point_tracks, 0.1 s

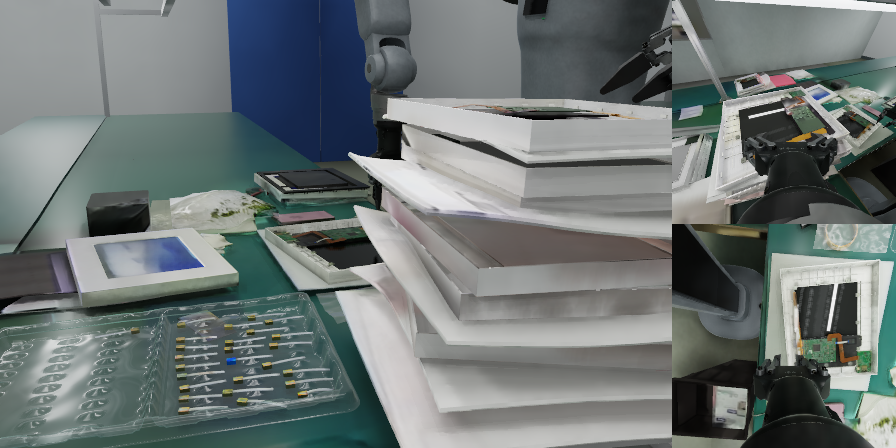R 109 -35 1323, -2 96 26, -92 8 -38, 34. L 298 -137 650, -79 56 25, 11 -28 95, 102. Camera 396, 0 -96 -27
0: (388.8, 153.0, 1.292)
1: (397.1, 207.0, 1.334)
2: (375.2, 208.8, 1.313)
10: (721.7, 23.2, 0.619)
11: (597.6, 91.4, 0.708)
12: (635.7, 100.8, 0.591)

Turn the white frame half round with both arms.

0: (390.7, 155.7, 1.282)
1: (398.6, 210.0, 1.325)
2: (377.5, 211.9, 1.303)
